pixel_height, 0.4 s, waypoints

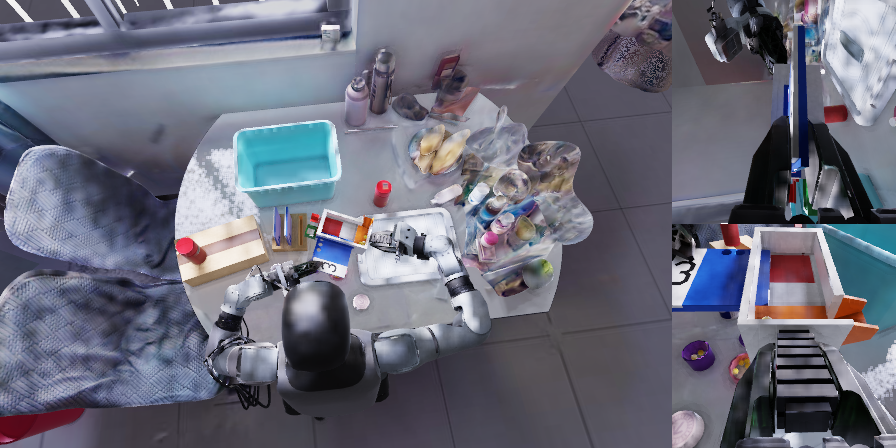R 98 895 317, -92 31 25, 26 1 96, 22. L -48 889 247, 92 12 38, -14 99 2, 8. Camera 1068, -1 93 37, 100 1 0

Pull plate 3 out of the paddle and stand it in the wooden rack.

R375240172500500500478 L318268178500501500496
